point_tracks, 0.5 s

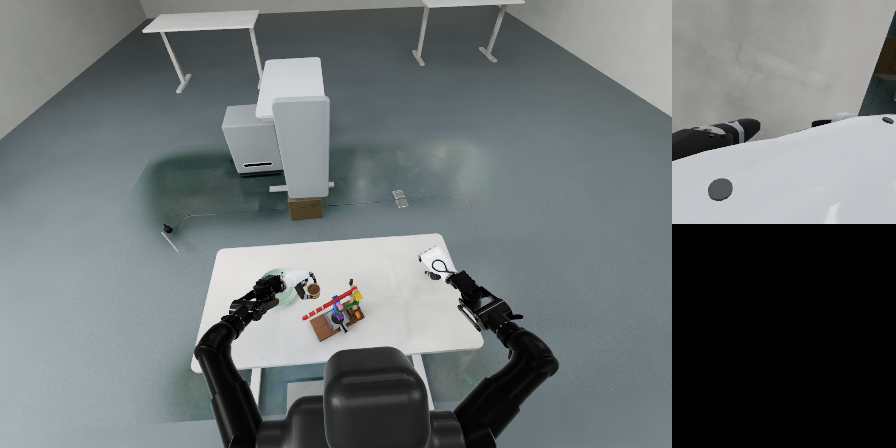R 344 169 1138, -31 35 88, -37 -90 22, 38, tips -27 114 187, -32 174 207, -38 125 157, -59 130 148, -79 136 140. L -93 266 1164, 62 64 46, 24 -71 66, 55, tips 9 104 197, 10 191 202, 23 127 151, 45 133 146, 66 138 140. Camera 1238, -2 -65 -76
0: (443.0, 259.7, 1.031)
1: (426.7, 273.9, 1.131)
2: (420.3, 260.2, 1.144)
3: (-0.027, 0.114, 0.187)
4: (-0.032, 0.174, 0.207)
5: (-0.038, 0.125, 0.157)
6: (-0.059, 0.130, 0.148)
7: (-0.079, 0.136, 0.140)
10: (292.3, 273.3, 1.109)
11: (315.5, 282.2, 1.189)
12: (310.0, 298.1, 1.139)
13: (0.009, 0.104, 0.197)
14: (0.010, 0.191, 0.202)
15: (0.023, 0.127, 0.151)
16: (0.045, 0.133, 0.146)
17: (0.066, 0.138, 0.140)

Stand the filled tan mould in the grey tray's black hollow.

0: (443.0, 259.7, 1.031)
1: (427.0, 274.5, 1.131)
2: (420.0, 259.6, 1.145)
4: (-0.032, 0.173, 0.207)
10: (302.4, 294.9, 1.185)
11: (324.1, 306.2, 1.242)
12: (322.0, 312.4, 1.224)
